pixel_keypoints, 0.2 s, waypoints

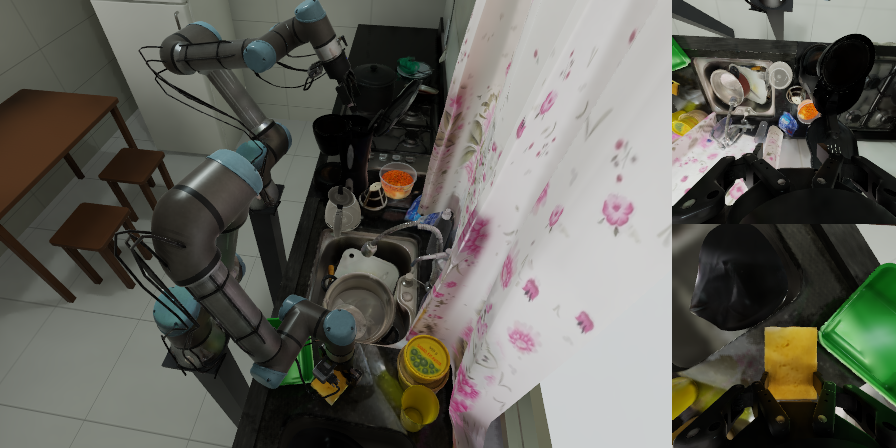R 11 438 1096, 0 66 76, -74 -50 44, 71. L 67 -386 1196, 47 63 62, 13 -74 66, 88. Camera 1150, 0 -66 -75

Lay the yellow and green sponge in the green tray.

R507694467513727478500709462
